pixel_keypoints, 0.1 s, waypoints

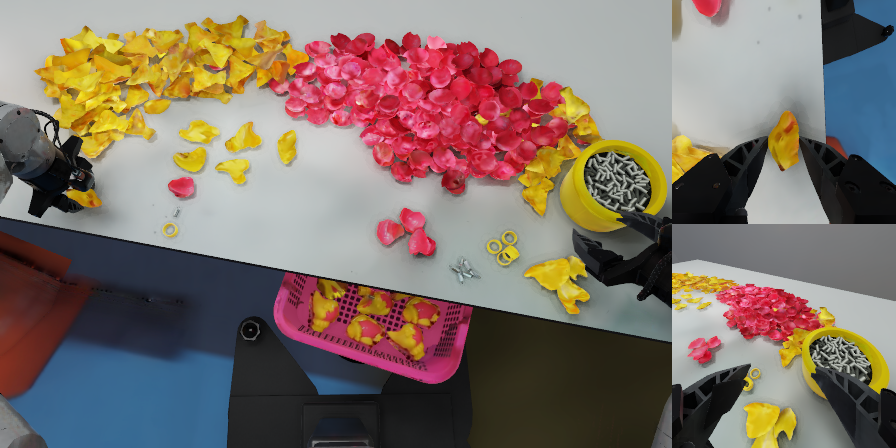R 409 8 736, -32 -53 78, 93 -34 14, 79. L -470 -53 891, 1 33 95, -32 90 -31, 35. Camera 853, -1 -32 -95

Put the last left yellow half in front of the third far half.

L200401458238454470244439458
